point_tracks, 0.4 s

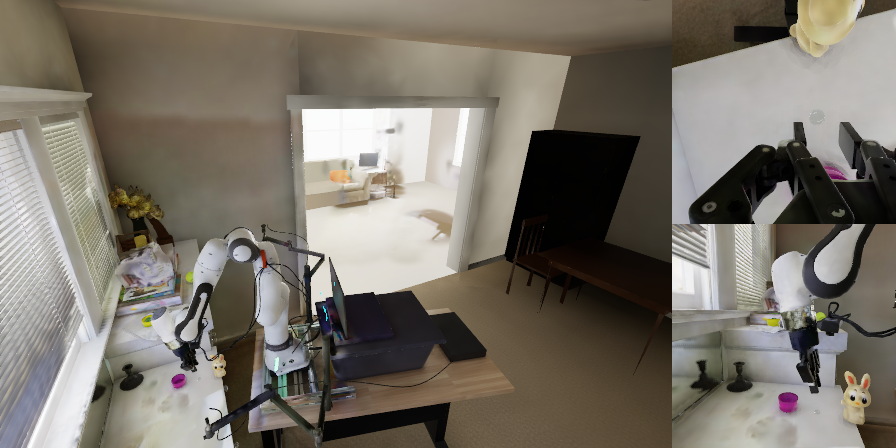R -653 658 1442, 21 85 48, 22 44 -87, 34. Camera 1011, 0 -93 -37
0: (183.2, 349.2, 1.384)
1: (195.7, 361.6, 1.465)
2: (193.7, 371.3, 1.418)

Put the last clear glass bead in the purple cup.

0: (183.1, 352.6, 1.387)
1: (197.0, 365.0, 1.466)
2: (196.3, 374.0, 1.419)
